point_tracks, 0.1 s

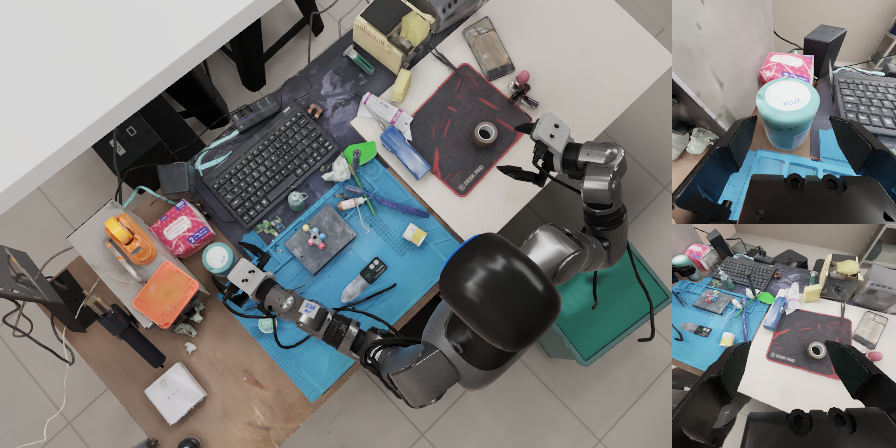R 322 -138 1053, -73 -21 65, 45 -86 24, 82. L -216 77 1157, -75 -47 46, 59 -79 16, 81. Camera 1201, 0 -21 -98
0: (577.4, 157.5, 0.975)
1: (500.9, 172.1, 1.041)
2: (522.0, 126.1, 1.065)
10: (270.7, 293.5, 1.102)
11: (244.7, 242.2, 1.165)
12: (213.4, 282.3, 1.149)

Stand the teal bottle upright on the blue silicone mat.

0: (577.4, 157.5, 0.975)
1: (500.9, 172.1, 1.041)
2: (522.1, 126.1, 1.065)
10: (267.1, 293.2, 1.104)
11: (240.6, 242.1, 1.167)
12: (209.5, 282.7, 1.150)
